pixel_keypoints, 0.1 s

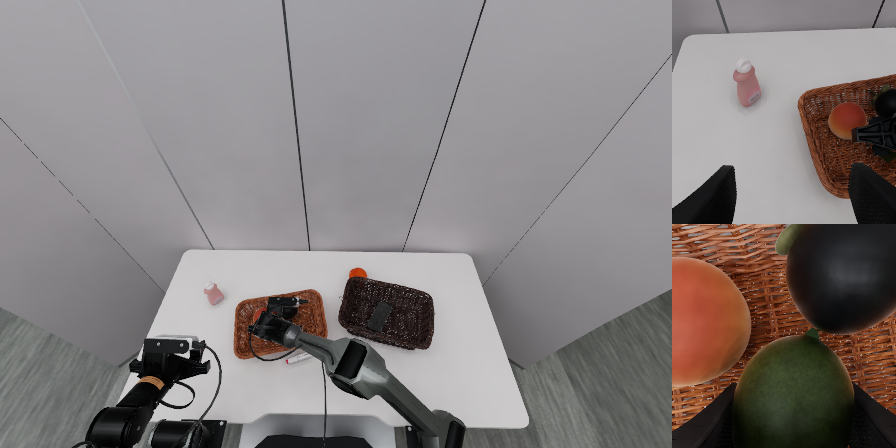R -191 350 954, -5 39 92, 100 2 4, 54. L -359 294 696, 0 -18 98, 100 3 1, 64. Camera 1000, 1 -66 -75

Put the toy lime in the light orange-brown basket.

R437655500438659500448659499 L322735500372682500334681500
